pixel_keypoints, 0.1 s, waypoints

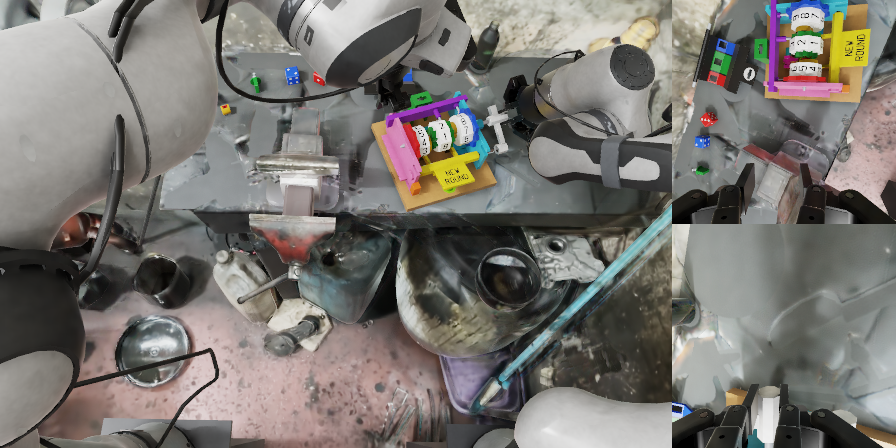R 362 -230 1011, -16 -2 99, 30 95 7, 21. L 68 -213 753, -2 14 99, 34 93 -12, 41. Camera 922, 1 -39 -92

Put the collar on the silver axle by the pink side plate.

R700321500667333501670347499 L510258490513337492501289491
